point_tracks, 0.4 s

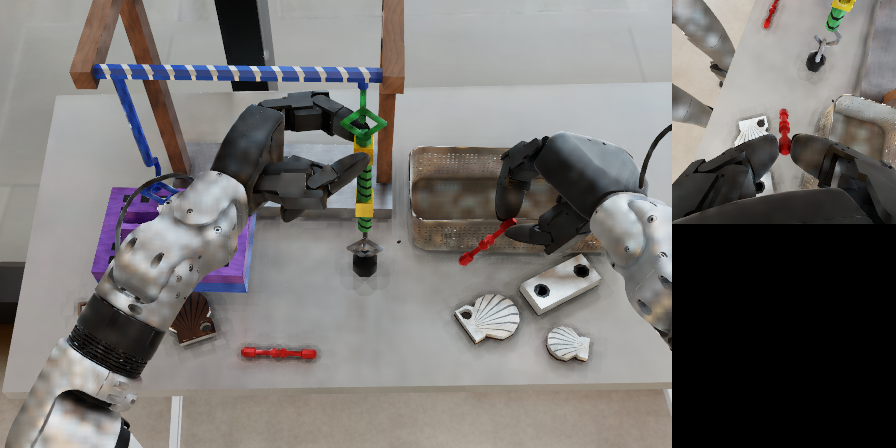R 163 2 692, -53 54 65, -27 -83 48, 7, tips -17 93 120, -16 108 113, -53 60 56. L 21 -61 623, 100 2 -2, 3 -85 52, 16, tips 1 71 126, 1 94 129, 42 40 58. Camera 702, -2 -55 -83
0: (613.3, 146.3, 0.615)
1: (518.4, 238.0, 0.686)
2: (507.3, 213.8, 0.699)
3: (-0.017, 0.093, 0.120)
4: (-0.016, 0.108, 0.113)
5: (-0.053, 0.060, 0.056)
10: (218.0, 148.0, 0.625)
11: (362.0, 133.5, 0.632)
12: (361.6, 167.7, 0.614)
13: (0.001, 0.071, 0.126)
14: (0.001, 0.094, 0.129)
15: (0.042, 0.040, 0.058)

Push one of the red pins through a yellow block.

0: (609.4, 153.3, 0.630)
1: (489.0, 224.9, 0.681)
2: (483.4, 206.7, 0.692)
10: (218.1, 148.1, 0.626)
11: (361.9, 141.0, 0.628)
12: (361.7, 160.2, 0.618)
